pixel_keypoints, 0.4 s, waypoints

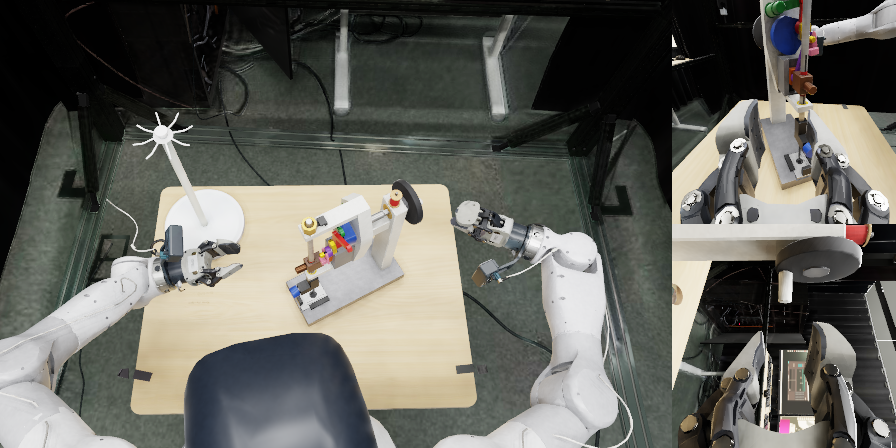R 260 -16 1117, -93 -33 14, 2 -45 -89, 36. L -206 68 1084, 96 -24 -11, 17 88 -44, 38. Camera 1255, 2 -44 -90

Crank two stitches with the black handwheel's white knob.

done
